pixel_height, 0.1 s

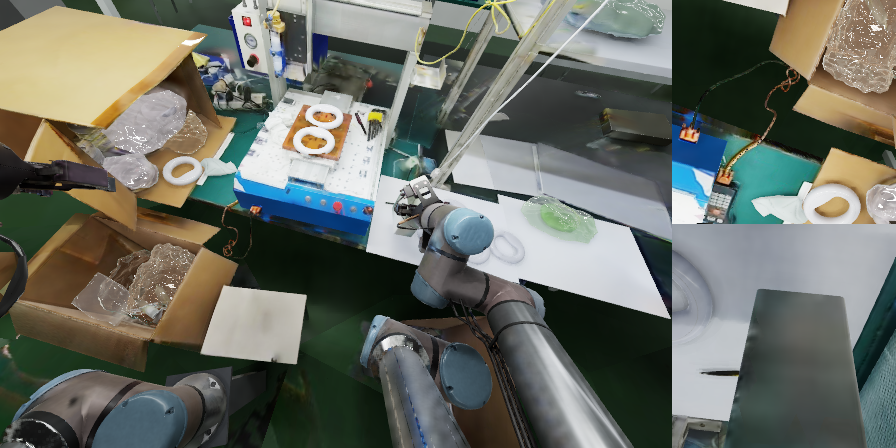R 278 564 390, 7 74 67, -100 1 9, 60. L -396 336 245, -5 87 49, -99 2 -12, 88. Camera 760, 7 87 50, 100 -8 0

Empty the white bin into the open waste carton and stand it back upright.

R407220132501482501460 L082187424
